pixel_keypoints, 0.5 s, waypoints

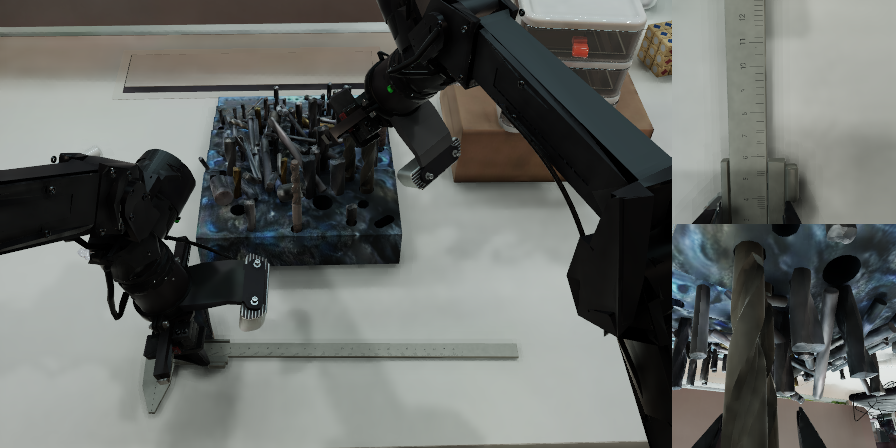R 20 -114 859, -42 24 88, -70 53 -48, 33. L -142 131 822, 29 64 71, 0 74 -67, 29. Camera 718, 1 -66 -75

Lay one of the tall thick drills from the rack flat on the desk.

R567282501528326502494361499 L317585500367706504371660495
